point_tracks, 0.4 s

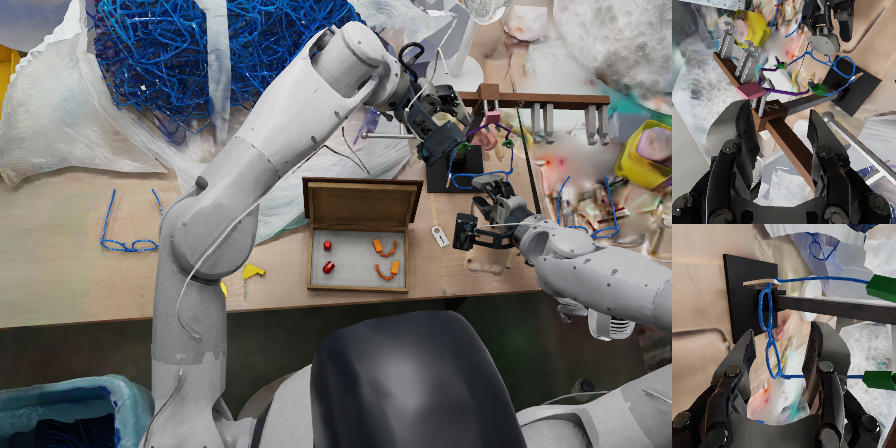R 289 -70 1112, -41 -55 72, -1 -79 -61, 44. L 199 -168 935, 77 26 59, -62 53 57, 44. Camera 1144, 0 -34 -94
0: (519.0, 221.8, 1.025)
1: (477.5, 202.1, 1.131)
2: (482.4, 175.4, 1.092)
10: (404.9, 96.3, 0.864)
11: (440.2, 136.4, 0.953)
12: (468.5, 112.3, 0.916)

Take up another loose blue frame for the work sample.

0: (523.1, 225.6, 1.017)
1: (480.8, 205.8, 1.124)
2: (486.0, 178.6, 1.084)
10: (404.8, 96.3, 0.864)
11: (440.0, 136.6, 0.953)
12: (468.7, 112.1, 0.916)
